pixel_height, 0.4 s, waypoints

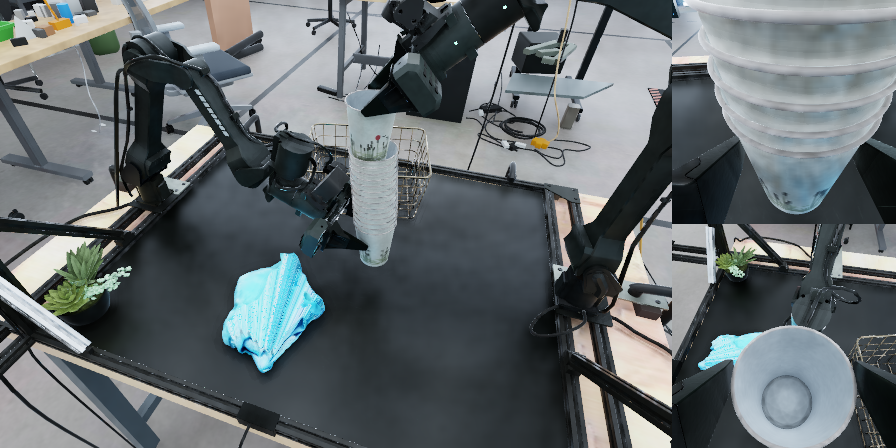R 51 220 501, -74 66 13, 17 0 98, 74. L 58 471 500, 86 30 -41, -43 0 -90, 65. Camera 593, 0 67 74, 100 0 0

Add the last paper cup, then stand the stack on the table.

R371137314500500500505 L369233122500500500496
